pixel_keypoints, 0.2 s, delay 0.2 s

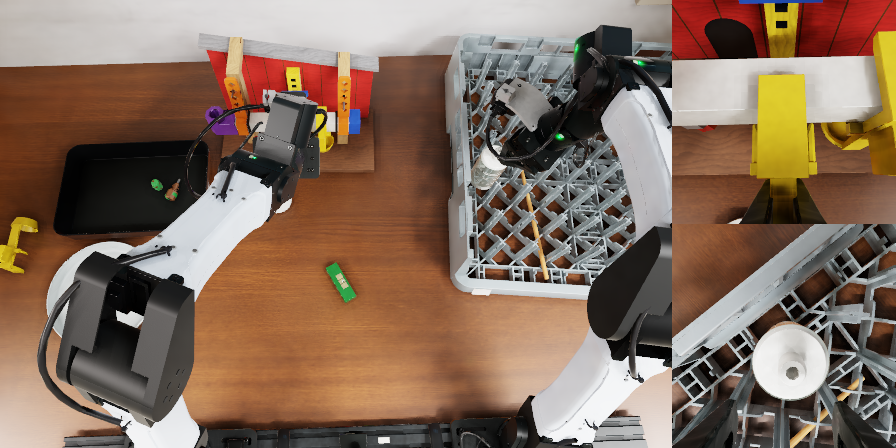R 290 -121 741, -24 13 96, 67 -69 26, 46. L -75 -131 779, 1 -34 94, 100 0 -1, 10. Camera 792, 0 -36 -93

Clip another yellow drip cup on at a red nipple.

R729354500663412499688370501 L448403515462384514451384514
